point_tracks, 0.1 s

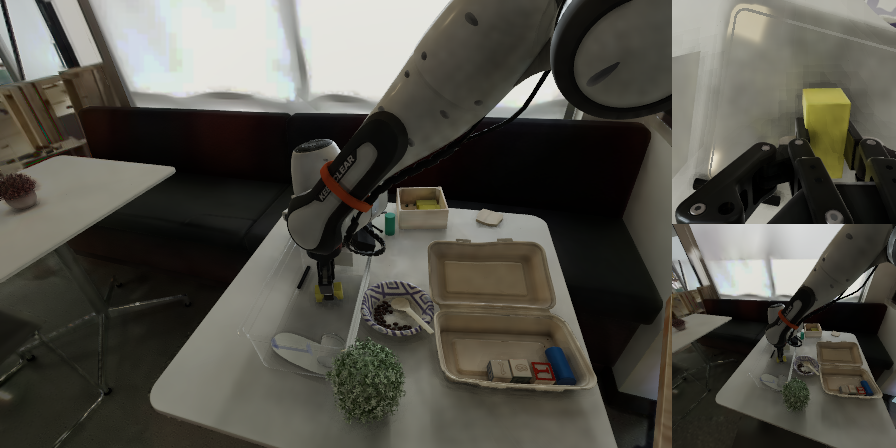R -16 150 791, 7 82 56, 1 56 -83, 28. Camera 589, -8 -82 -56
0: (324.3, 248.6, 0.723)
1: (329.2, 282.9, 0.811)
2: (329.0, 298.3, 0.771)

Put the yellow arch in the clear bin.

0: (324.4, 248.7, 0.723)
1: (329.3, 286.6, 0.801)
2: (329.2, 294.4, 0.781)
